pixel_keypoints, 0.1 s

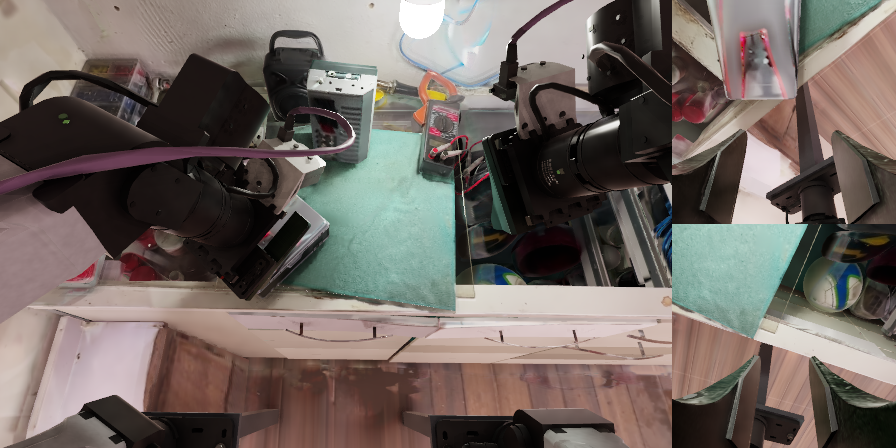R 208 -14 434, -11 4 99, 95 -30 12, 40. L -111 41 450, 21 21 95, 72 62 -30, 70. Camera 567, -2 -43 -90

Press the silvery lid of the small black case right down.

R759466500 L342524465433589471382511477
